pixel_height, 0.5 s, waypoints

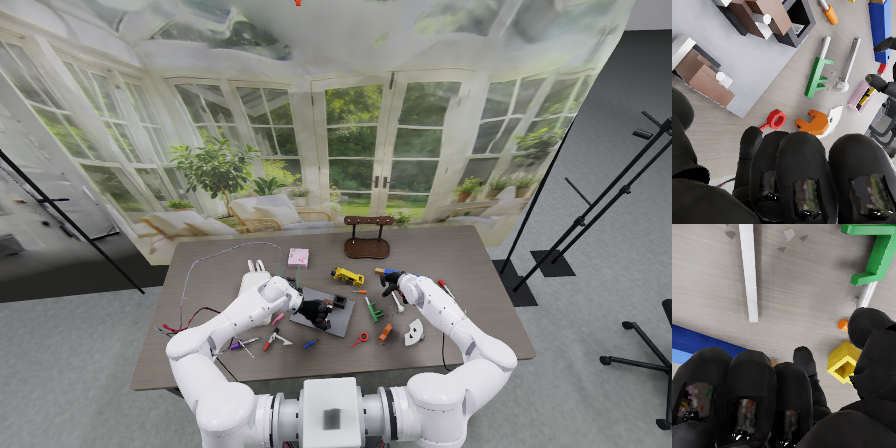R 203 1185 625, -48 86 -20, -11 -28 -95, 44, tips -27 -122 209, -13 -172 203, -10 -118 108, 4 -116 106, 15 -113 97. L -73 1151 493, 7 96 25, 95 1 -31, 50, tips -30 128 201, -13 178 193, -8 128 111, 4 125 96, 20 119 86. Camera 1268, -1 76 65, 100 1 0

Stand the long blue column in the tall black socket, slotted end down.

R406271063524506444501l500500500 L320317117500500500502t500500500i500500500m500500500
